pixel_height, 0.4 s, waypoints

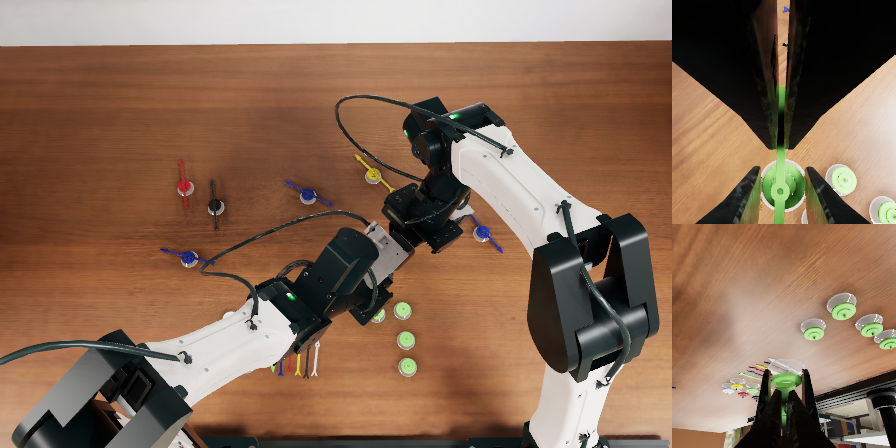R 85 787 281, -35 88 -31, 64 -1 -77, 3. L 60 812 258, 53 72 45, 65 0 -76, 24. Camera 897, -1 92 38, 100 1 0

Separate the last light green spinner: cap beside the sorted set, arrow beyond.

R420237111499500500497 L372280083500500501476
